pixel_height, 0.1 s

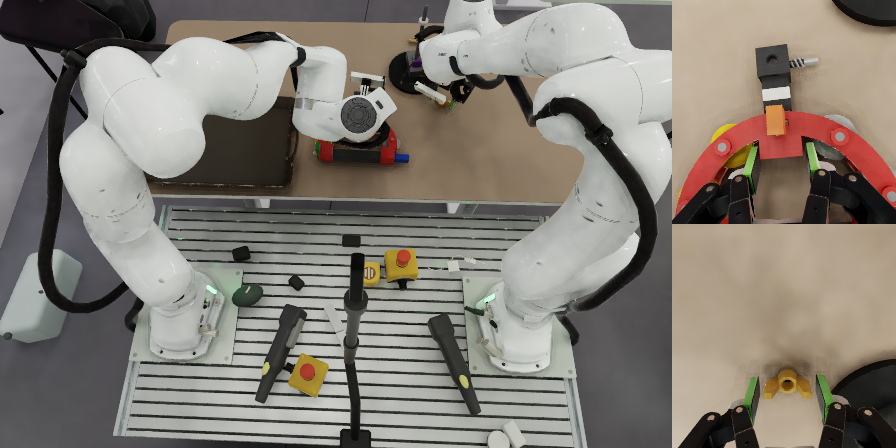R 280 1053 837, 0 100 0, -84 1 55, 60. L 50 1041 739, 4 85 52, 100 0 -8, 48. Camera 1073, -1 91 41, 100 1 0

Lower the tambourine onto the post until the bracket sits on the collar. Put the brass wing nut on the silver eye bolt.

R442100020501501500460 L358128032501499500460
